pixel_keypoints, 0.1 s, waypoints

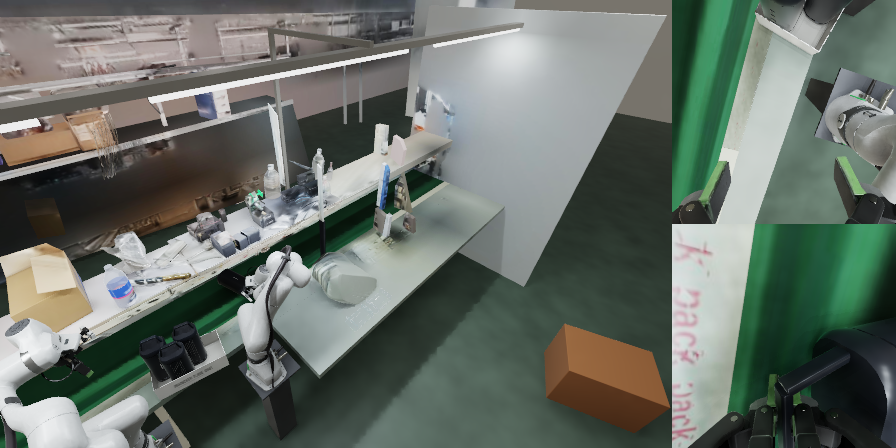R -520 461 2045, -34 60 72, -79 -60 13, 13. L -995 575 1250, 7 72 69, 90 26 -35, 91. Camera 1635, 0 -80 -60

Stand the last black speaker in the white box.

R423593500421607501419605499 L230697500259727499240707502
